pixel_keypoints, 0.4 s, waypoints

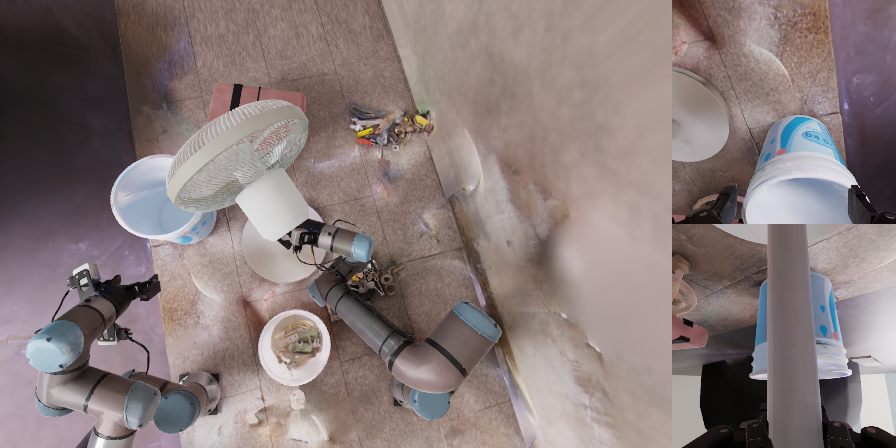R -199 -12 1053, -93 -27 27, -34 90 -27, 37. L -516 140 898, -6 -27 96, -100 -1 -7, 88. Camera 1363, 8 -22 -97

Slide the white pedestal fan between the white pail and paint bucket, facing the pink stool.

R462526485429499482426508492
